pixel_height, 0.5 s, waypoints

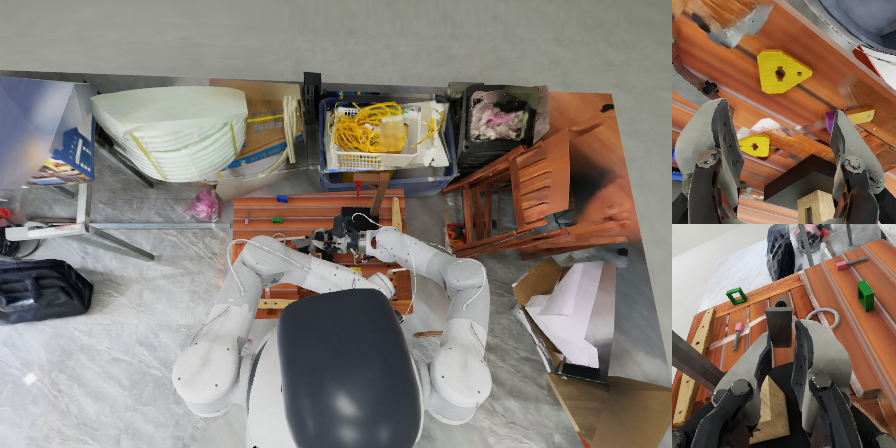R -69 1198 325, -99 8 8, 11 33 94, 13. L 103 1262 131, 0 100 0, -78 0 -63, 63. Camera 1325, 0 95 30, 100 0 0

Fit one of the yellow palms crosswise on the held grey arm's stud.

R314240127500500500487 L364304009500499499501
